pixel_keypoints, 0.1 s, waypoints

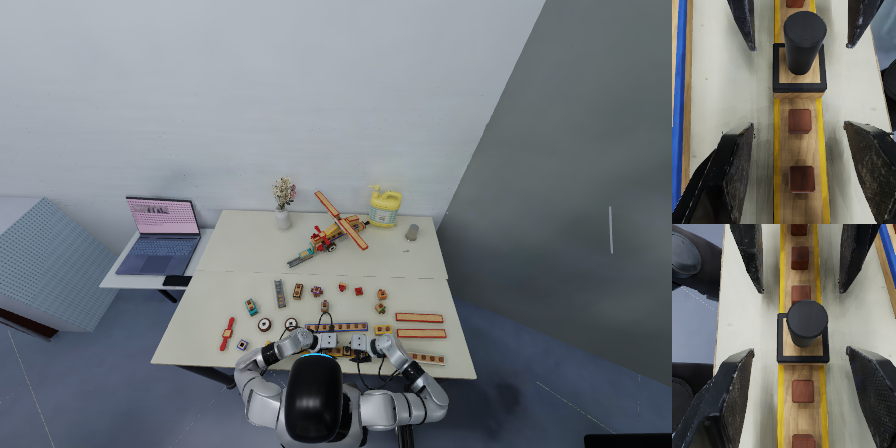R 59 472 941, -71 43 56, 6 -75 66, 51. L -2 475 955, 71 50 50, -7 76 -65, 53. Camera 1066, -1 -65 -76

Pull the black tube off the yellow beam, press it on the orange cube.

R540681506514707503515672510 L476676508500701511501675503
